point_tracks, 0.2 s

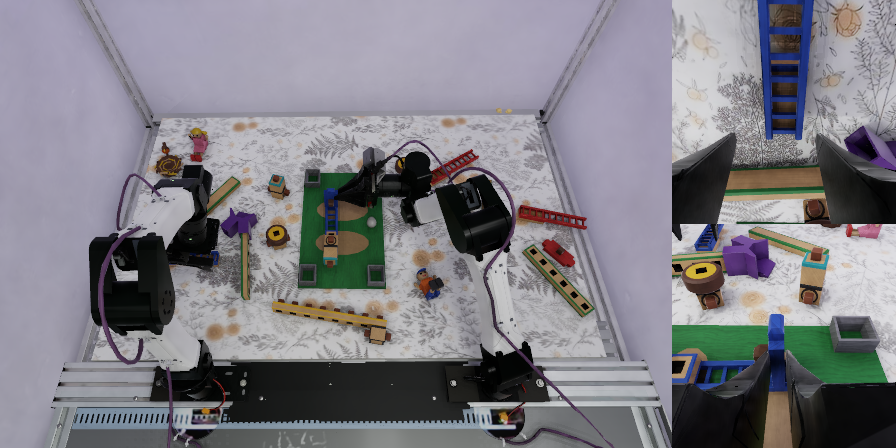R 8 -74 1058, -100 0 0, 0 -87 49, 11. L -298 74 1007, -26 51 82, 1 -85 53, 64. Camera 944, -1 -51 -86
0: (388.0, 193.9, 1.059)
1: (339.2, 199.1, 1.051)
2: (339.2, 188.6, 1.066)
10: (209.7, 230.4, 0.908)
11: (211.5, 240.1, 1.029)
12: (205.6, 272.3, 0.984)

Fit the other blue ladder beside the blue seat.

0: (388.3, 194.4, 1.060)
1: (339.6, 198.2, 1.055)
2: (339.5, 191.4, 1.065)
10: (209.4, 232.1, 0.923)
11: (210.8, 240.4, 1.045)
12: (205.4, 272.7, 1.001)
